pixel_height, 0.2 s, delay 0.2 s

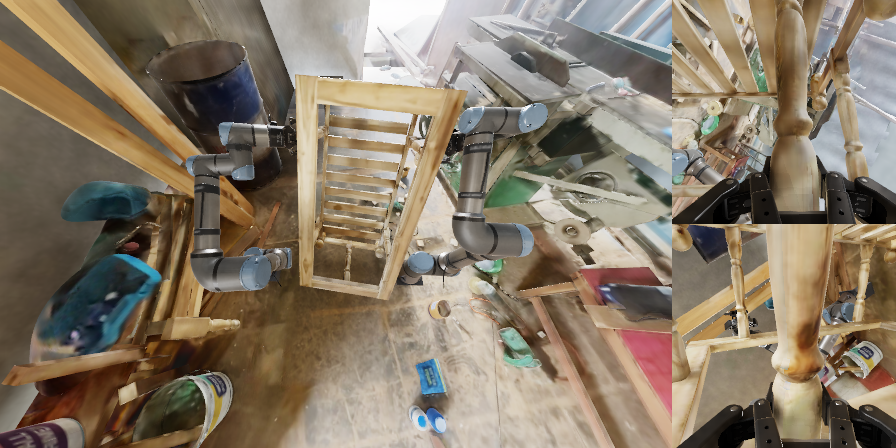R 344 511 603, -96 22 -19, 29 81 -51, 44. L -99 495 671, 94 25 25, 11 -88 47, 43. Camera 1390, -1 87 49, 100 1 0

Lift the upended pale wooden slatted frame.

R425158881500501501490 L311144895499500499487
